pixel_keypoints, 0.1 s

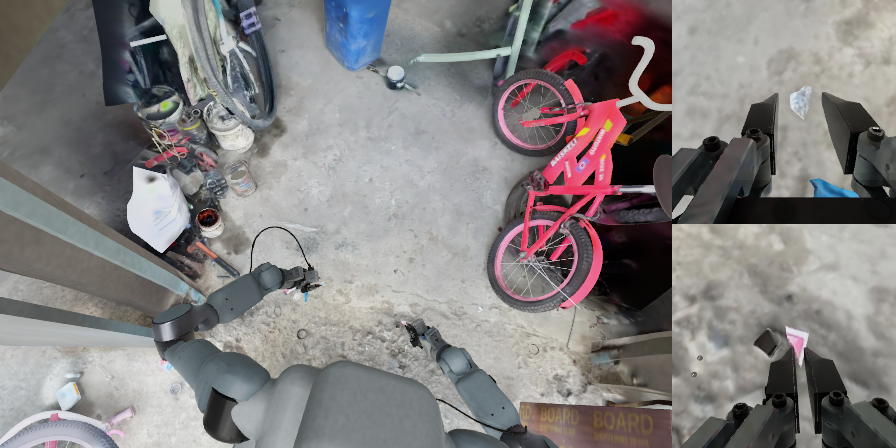R 278 399 1377, -33 -12 94, 84 -50 23, 7. L -67 235 1427, 56 18 81, 20 92 -34, 28. Camera 1454, 0 -38 -93

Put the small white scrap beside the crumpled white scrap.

R587671500569653501572649499 L466582506485597503484576506
